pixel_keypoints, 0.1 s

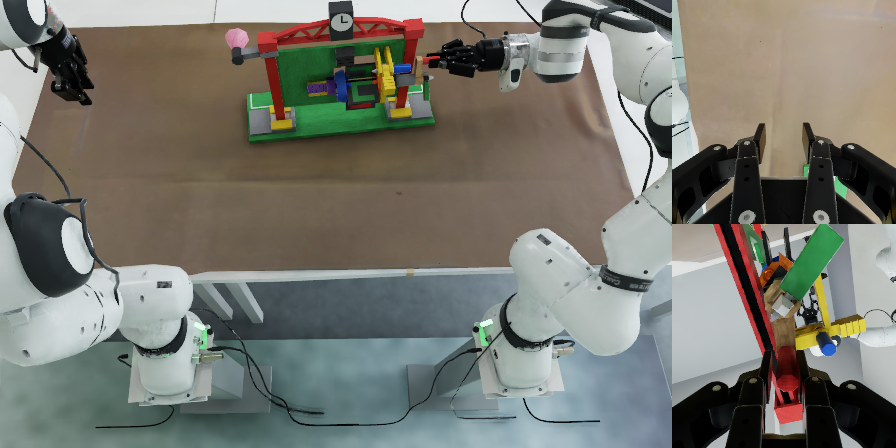R 232 -392 1146, -99 11 -6, 12 76 -64, 22. L -510 -268 975, 1 42 91, -9 -90 42, 39. Camera 1089, -1 -42 -91

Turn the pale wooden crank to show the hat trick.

R643244506593248514598255501 L221238500254285501250324499
